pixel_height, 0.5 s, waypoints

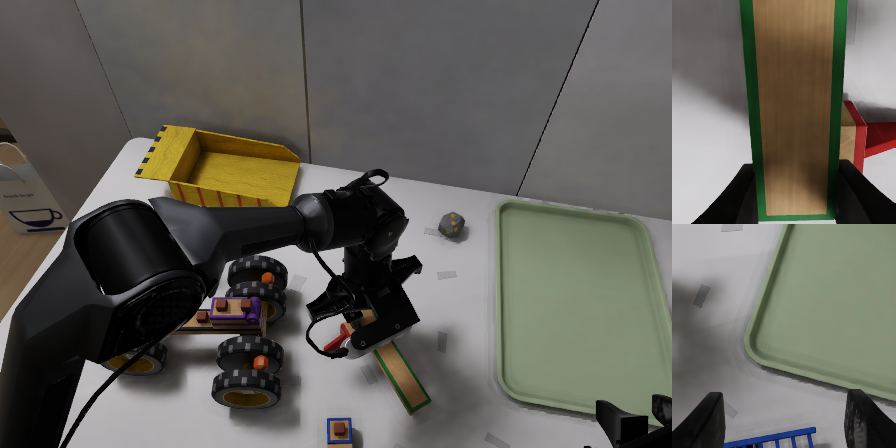R 279 478 157, -5 71 70, 100 -1 9, 51. L 40 639 344, 1 100 0, -89 1 -46, 31. Camera 693, 0 78 62, 100 0 0

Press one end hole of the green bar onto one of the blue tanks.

R631409216502500501501 L363318047500500501469
